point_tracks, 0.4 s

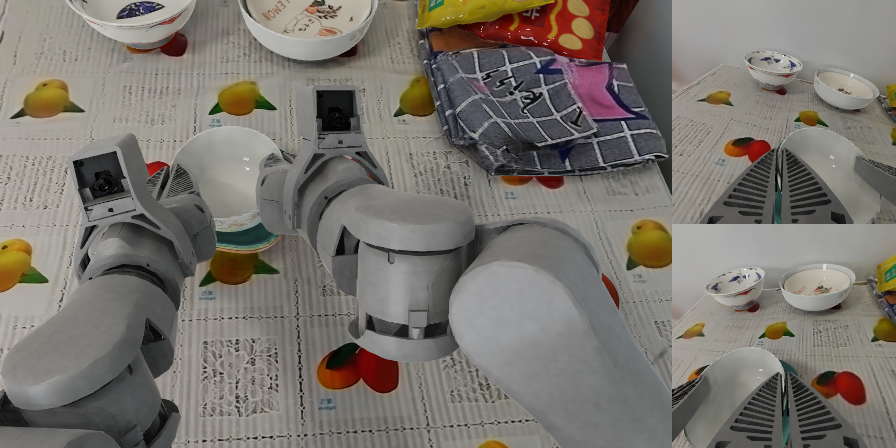R -62 -69 618, -31 -28 91, 95 -8 30, 5. L -178 -51 599, -14 -43 89, 97 -24 3, 5. Camera 574, 7 -51 -86
0: (309.6, 186.2, 0.509)
1: (270.2, 163.7, 0.614)
2: (292.0, 162.6, 0.622)
10: (155.8, 223.8, 0.492)
11: (184.4, 174.3, 0.599)
12: (161.6, 179.9, 0.598)

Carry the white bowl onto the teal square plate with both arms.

0: (310.3, 188.6, 0.511)
1: (264.2, 165.9, 0.614)
2: (298.9, 164.2, 0.626)
10: (157.5, 226.4, 0.493)
11: (192.6, 175.0, 0.601)
12: (156.4, 183.5, 0.600)
